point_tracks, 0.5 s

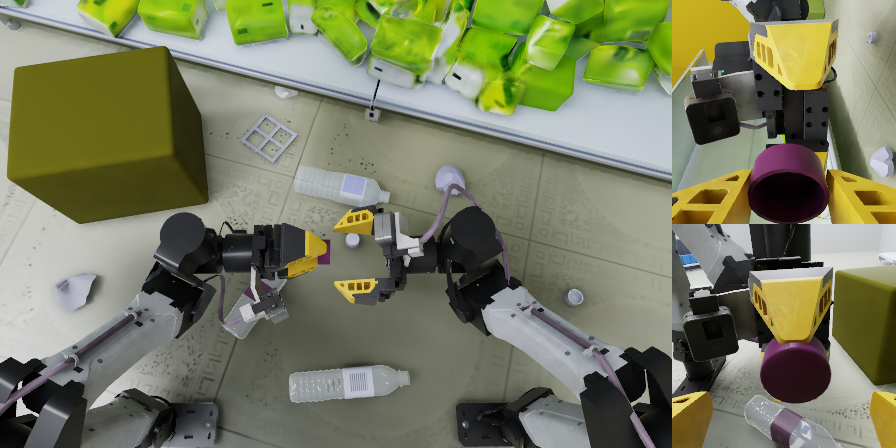R 10 47 679, -100 2 2, -1 -93 37, 79. L -26 42 673, 100 -1 0, 0 35 94, 35. Camera 893, 0 -34 -94
0: (424.7, 254.5, 0.677)
1: (343.2, 289.2, 0.661)
2: (342.1, 224.5, 0.698)
10: (235.4, 253.4, 0.673)
11: (318.7, 258.1, 0.699)
12: (317.3, 247.2, 0.647)

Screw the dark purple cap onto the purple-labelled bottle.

0: (412.8, 250.8, 0.672)
1: (330.0, 285.0, 0.655)
2: (330.2, 218.9, 0.691)
10: (235.4, 253.5, 0.673)
11: (318.5, 256.8, 0.693)
12: (317.4, 248.5, 0.653)
